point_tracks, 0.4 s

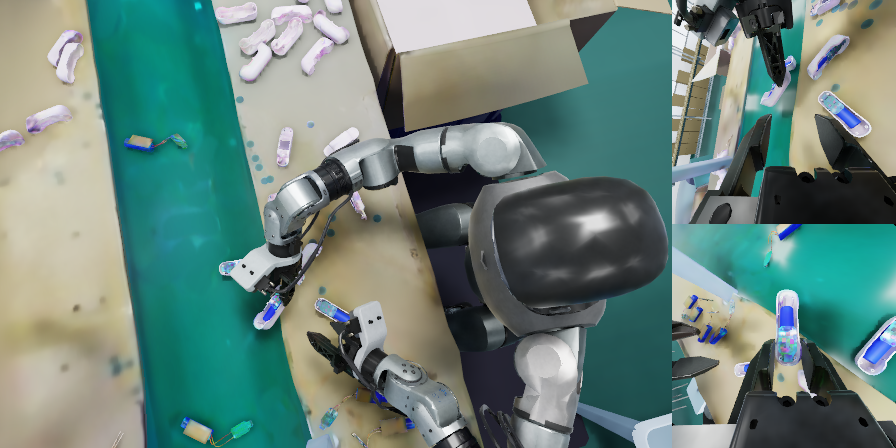R -100 128 774, -12 83 54, -70 -46 55, 25. L -20 180 731, -69 -30 66, 71 -13 69, 49. Camera 864, 0 -22 -98
0: (283.5, 241.6, 0.709)
1: (288.0, 303.0, 0.761)
2: (272.1, 289.1, 0.786)
10: (377.8, 367.9, 0.652)
11: (338.6, 324.9, 0.755)
12: (308.9, 337.0, 0.708)

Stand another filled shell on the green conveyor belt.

0: (296.3, 250.8, 0.710)
1: (276.2, 299.5, 0.776)
2: (270.5, 291.1, 0.785)
10: (392.7, 364.9, 0.669)
11: (352.5, 317.4, 0.766)
12: (323.9, 340.6, 0.728)
